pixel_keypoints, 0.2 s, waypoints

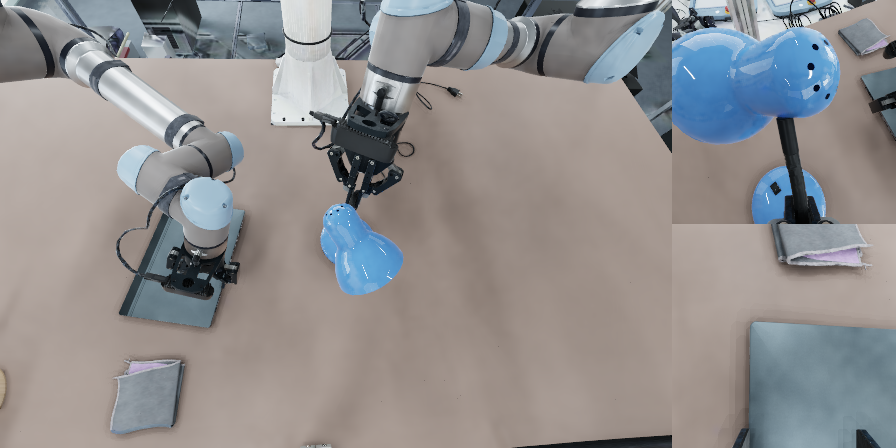R -314 135 670, -37 56 74, -93 -29 -24, 87. L 33 -46 518, -21 73 65, -92 -37 13, 13. Camera 704, 5 -42 -91

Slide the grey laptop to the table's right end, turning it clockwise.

R363549498387593501338575498 L531376495508463494517469497
